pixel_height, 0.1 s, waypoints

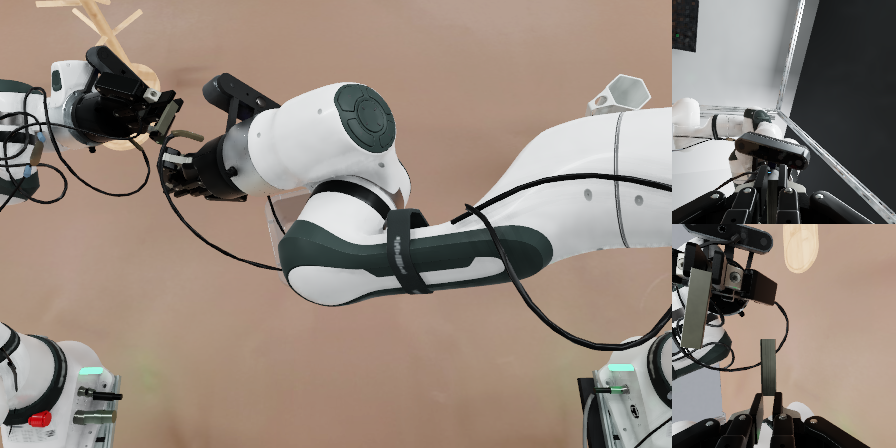R -228 672 313, -71 69 12, 69 72 -6, 13. L -237 634 423, 85 -50 -17, -46 -86 22, 13. Camera 1037, -1 93 36, 100 1 0

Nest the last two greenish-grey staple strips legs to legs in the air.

R138186376498505506487 L167106407505495488487
